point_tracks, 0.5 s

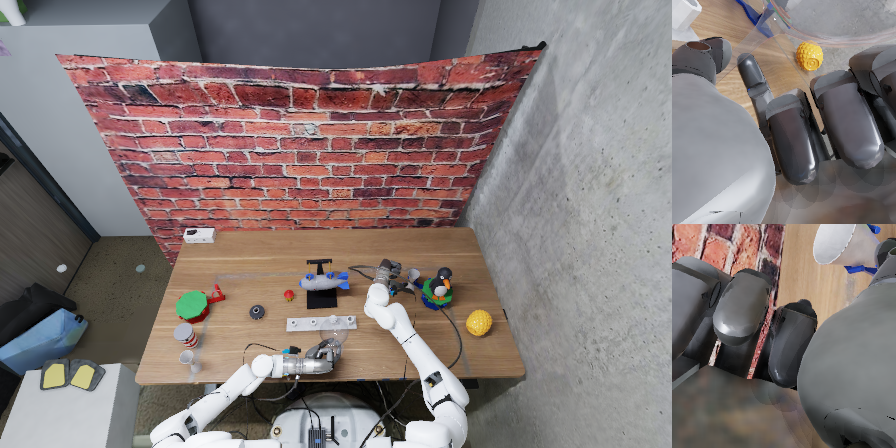R 273 209 1382, 93 -3 37, 26 75 -61, 60, tips -74 -129 230, -69 -203 231, -30 -140 134, -6 -137 140, 10 -146 127. L -4 444 1289, 47 -69 55, 88 30 -38, 7, tips -53 161 214, -53 178 215, -28 154 120, -7 157 116, 12 162 110. Camera 1339, -1 -65 -76
0: (377.1, 278.1, 1.338)
1: (399.6, 267.4, 1.406)
2: (407.1, 284.0, 1.358)
3: (-0.074, -0.129, 0.230)
4: (-0.069, -0.203, 0.231)
5: (-0.030, -0.140, 0.134)
6: (-0.006, -0.137, 0.140)
7: (0.010, -0.146, 0.127)
10: (319.0, 370.5, 1.223)
11: (338.1, 342.8, 1.284)
12: (331.8, 339.7, 1.294)
13: (-0.053, 0.161, 0.214)
14: (-0.053, 0.178, 0.215)
15: (-0.028, 0.154, 0.120)
16: (-0.007, 0.157, 0.116)
17: (0.012, 0.162, 0.110)

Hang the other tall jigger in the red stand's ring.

0: (377.2, 278.1, 1.338)
1: (399.5, 267.2, 1.407)
2: (407.3, 284.3, 1.357)
4: (-0.069, -0.202, 0.231)
5: (-0.030, -0.139, 0.134)
10: (318.3, 370.8, 1.225)
11: (341.2, 345.1, 1.280)
12: (327.5, 338.2, 1.303)
13: (-0.061, 0.147, 0.219)
14: (-0.060, 0.194, 0.219)
15: (-0.028, 0.153, 0.120)
